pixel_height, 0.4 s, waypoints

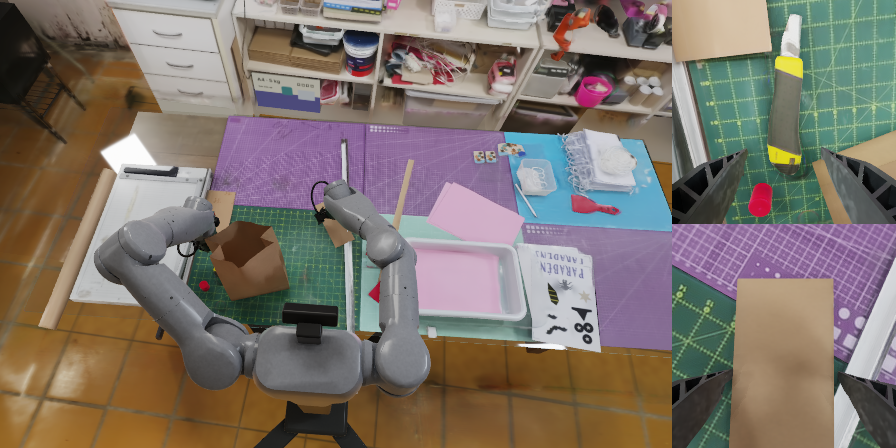R 17 1323 737, -7 96 26, 91 -5 42, 82. L -373 1251 549, 0 100 0, 99 0 -16, 60. Camera 1337, 2 88 47, 100 -2 0

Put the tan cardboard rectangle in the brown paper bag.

R332217012501500499473 L219258051499498492499
